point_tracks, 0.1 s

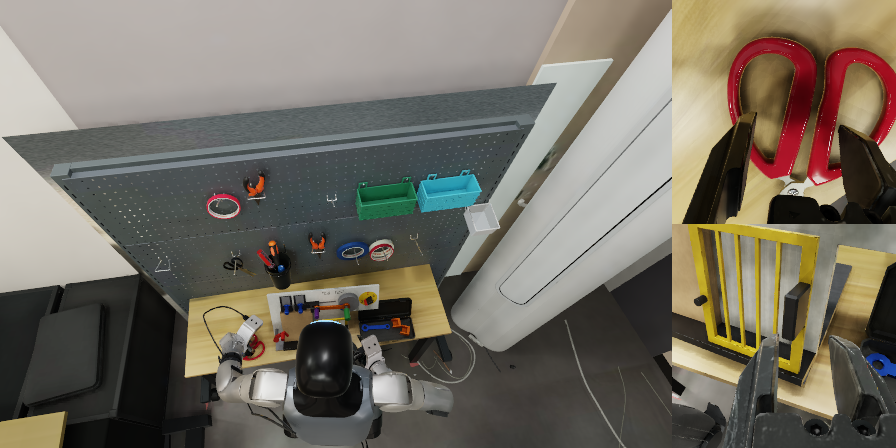R 64 389 1188, -48 -44 76, 87 -33 37, 28. L -319 449 1285, 10 40 91, 70 62 -35, 48. Camera 1328, 0 -57 -82
0: (375.3, 366.1, 1.098)
1: (348.9, 342.8, 1.180)
2: (361.0, 336.5, 1.197)
10: (236.8, 344.2, 1.176)
11: (254.3, 354.4, 1.273)
12: (242.7, 340.4, 1.297)

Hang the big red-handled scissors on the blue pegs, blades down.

0: (378.4, 363.7, 1.100)
1: (353.2, 340.4, 1.187)
2: (365.6, 334.9, 1.204)
10: (238.5, 345.7, 1.179)
11: (255.7, 355.9, 1.276)
12: (244.2, 342.1, 1.300)
